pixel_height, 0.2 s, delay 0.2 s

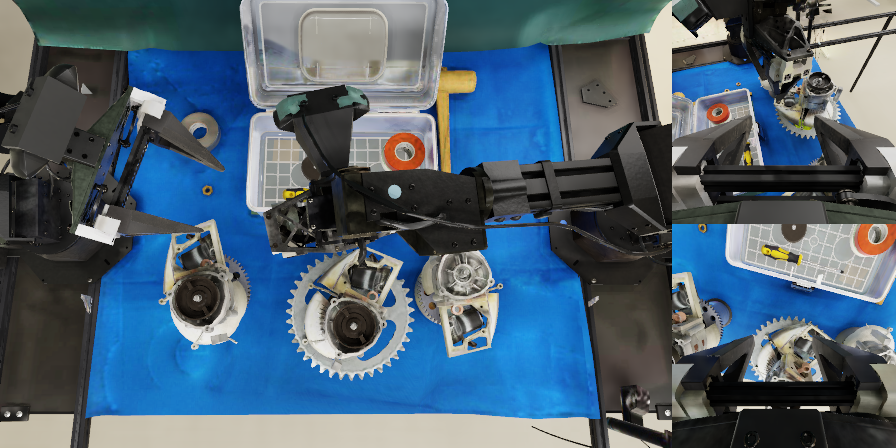R -6 530 112, -10 98 15, 97 6 24, 62. L -146 450 126, 87 42 -24, -27 1 -96, 62. Camera 784, 0 98 21, 100 0 0

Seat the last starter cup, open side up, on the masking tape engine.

R323189220493524498501 L188175320498479499501
